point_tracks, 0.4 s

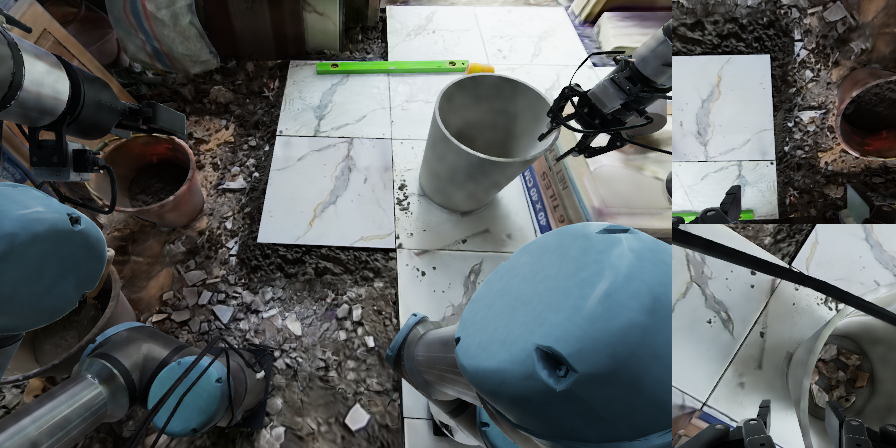R 432 -154 566, -13 39 91, -45 -84 29, 48. L -282 -144 451, 5 -7 100, -100 -4 5, 87. Camera 770, -2 -43 -90
0: (616.8, 98.5, 0.457)
1: (566.5, 159.6, 0.556)
2: (543.3, 133.3, 0.576)
10: (86.9, 107.0, 0.331)
11: (124.5, 131.8, 0.454)
12: (190.1, 133.3, 0.448)

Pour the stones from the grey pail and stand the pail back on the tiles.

0: (610.1, 103.2, 0.470)
1: (562.1, 162.1, 0.570)
2: (539.5, 136.2, 0.590)
